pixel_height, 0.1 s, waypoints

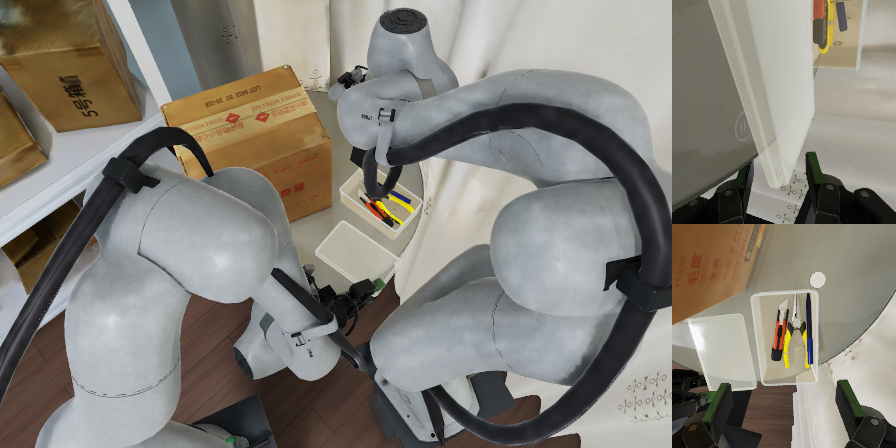R 86 848 584, -3 100 1, 67 2 74, 91. L 86 1050 360, 74 40 54, 32 -92 23, 49. Camera 1055, 0 89 45, 100 0 0

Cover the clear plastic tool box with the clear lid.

R379152215499496496500 L375290006500500500501
